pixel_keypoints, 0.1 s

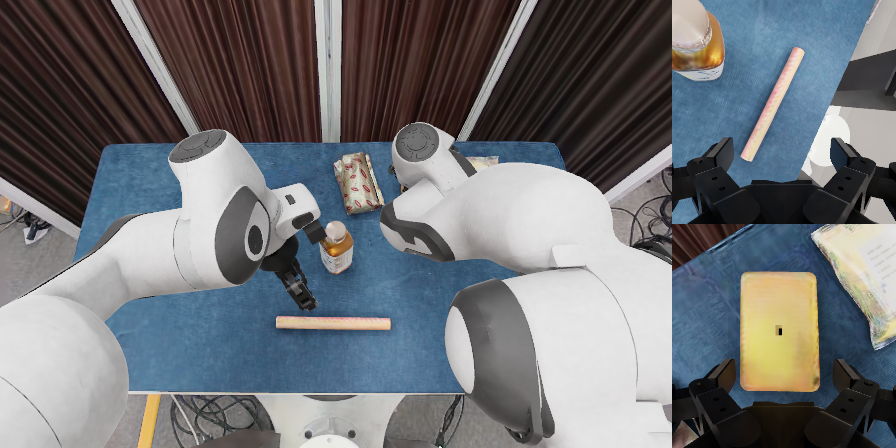R 197 -86 954, 21 13 97, 82 51 -25, 85. L -59 106 695, 29 59 75, 41 63 -66, 85. Camera 883, -1 -39 -92

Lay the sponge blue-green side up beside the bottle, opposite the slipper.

R582427510563427509603462510 L433523485480619471456555486
